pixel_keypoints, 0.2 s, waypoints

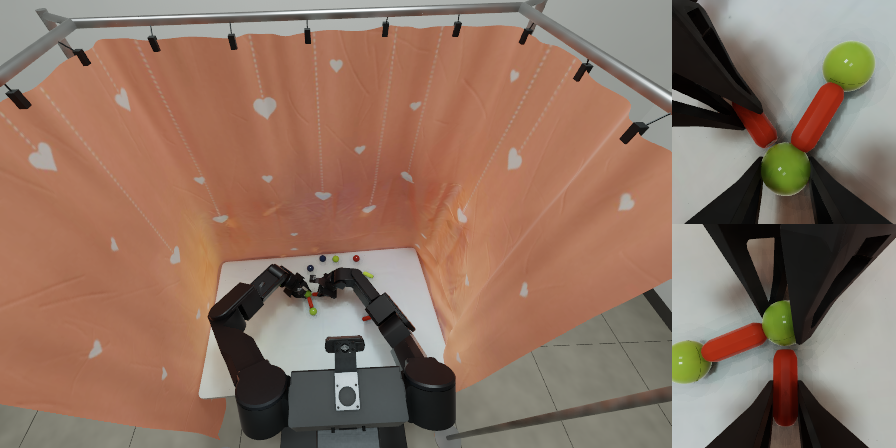R -73 312 1316, -56 54 63, 2 -75 66, 17. L -132 314 1322, 63 58 52, -58 79 -19, 33. Camera 1252, -1 -63 -78

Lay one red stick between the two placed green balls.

R498587499483607502483600495 L452584500469609501474598499
